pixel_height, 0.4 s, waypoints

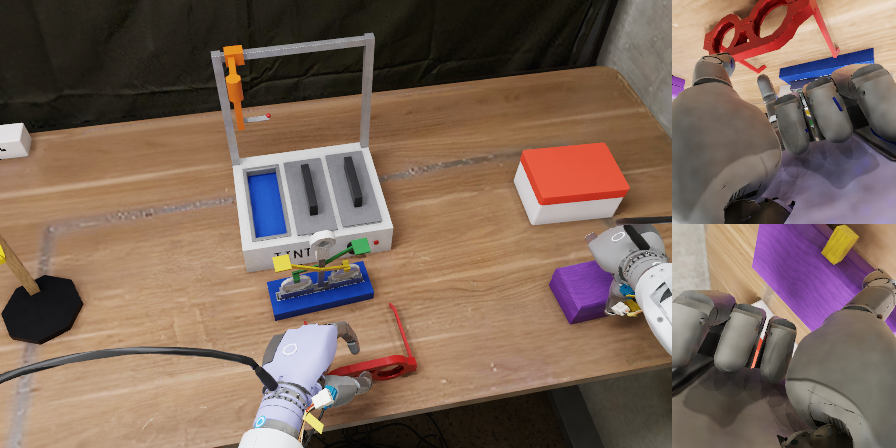R 437 816 517, 50 86 12, -5 17 -98, 92, tips -77 -107 229, -76 -217 230, -30 -142 132, -9 -145 128, 10 -152 121. L 32 803 369, 46 86 21, -33 -5 94, 29, tips -56 153 215, -54 191 217, -24 158 120, -4 160 116, 15 165 107. Camera 885, 0 79 61, 100 0 0

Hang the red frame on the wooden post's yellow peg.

R615278070500500500503t500500500i500500500 L367366055500501500503i500500500m500500500r500500500
